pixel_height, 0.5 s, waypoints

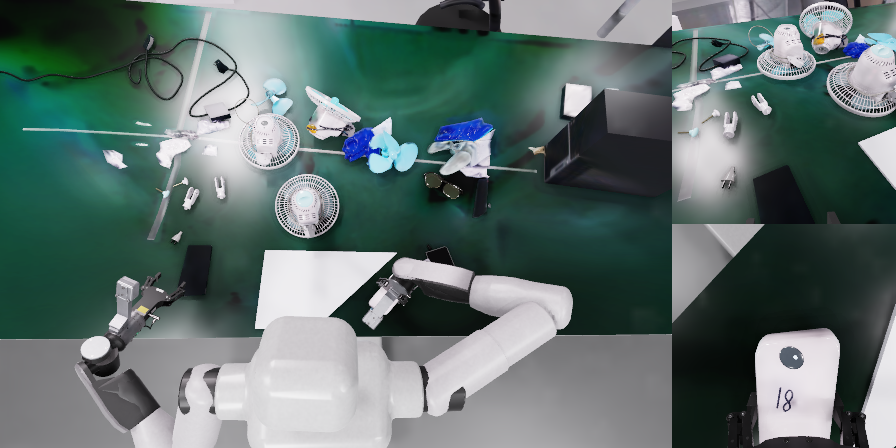R 190 1268 181, 0 100 0, -75 0 67, 68. L -452 1137 192, 30 58 76, 93 1 -37, 70. Camera 1299, 1 95 31, 100 -1 0

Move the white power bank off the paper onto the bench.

R391294029500500501487
